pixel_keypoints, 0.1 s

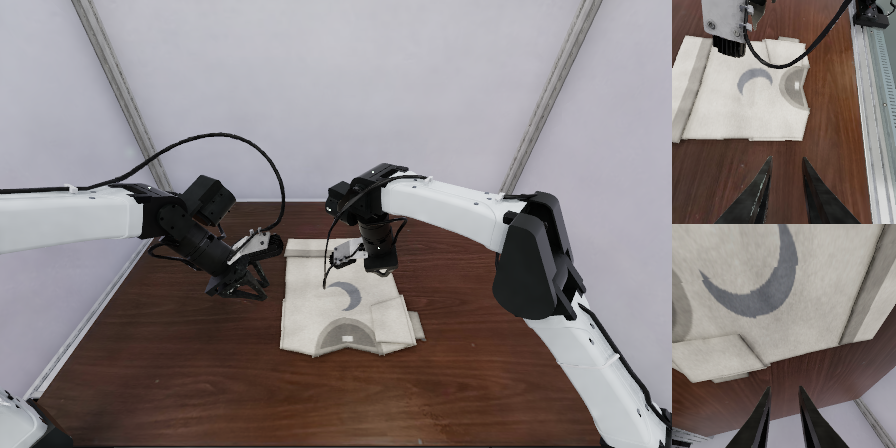R 107 101 644, 23 63 74, 0 -76 65, 27. L -141 124 540, 63 63 46, 7 54 -84, 31. Camera 575, 0 -77 -63

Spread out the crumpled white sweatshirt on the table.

R541541482557600474549578474 L373578493424648464433617454
